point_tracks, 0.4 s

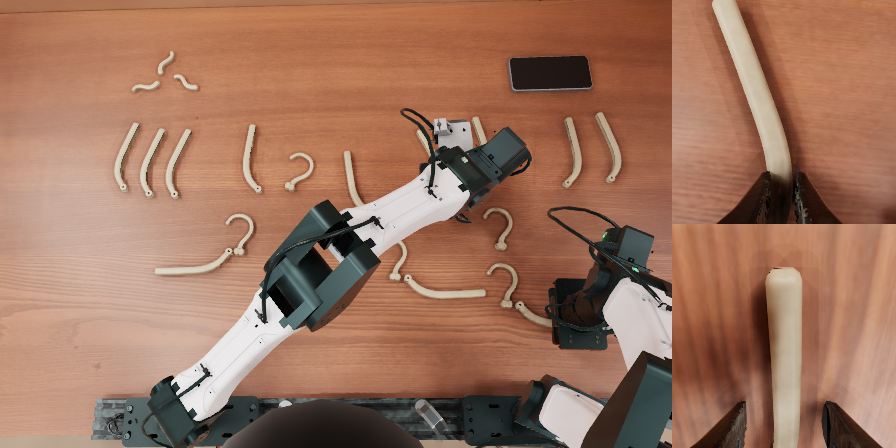R 355 156 902, 3 31 95, -3 95 -31, 38. L 185 -84 985, 0 -20 98, 100 -7 -1, 12. Camera 930, -3 -31 -95
0: (589.8, 309.5, 0.788)
1: (558.4, 304.0, 0.911)
2: (561.7, 340.9, 0.893)
10: (457.4, 184.6, 0.868)
11: (451.9, 174.8, 0.985)
12: (433.4, 176.1, 0.986)

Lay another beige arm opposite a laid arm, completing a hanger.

0: (597.9, 301.1, 0.768)
1: (565.1, 293.1, 0.892)
2: (570.5, 331.5, 0.875)
10: (462.6, 173.5, 0.846)
11: (453.9, 166.8, 0.963)
12: (442.1, 166.8, 0.964)
